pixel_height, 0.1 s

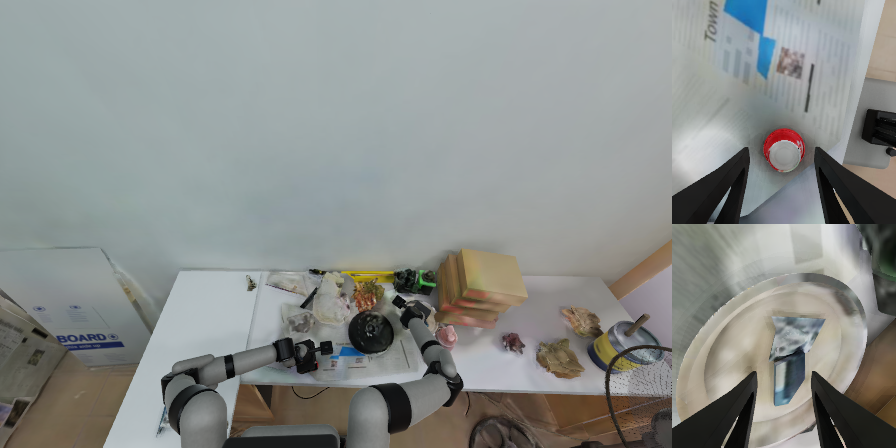R 378 1159 564, 29 90 33, 61 -45 65, 42. L -53 1161 384, 35 93 7, 18 0 -98, 51. Camera 1204, 2 72 69, 100 -3 0

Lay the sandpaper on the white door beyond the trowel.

R418317065501501498501 L311354073500503504502
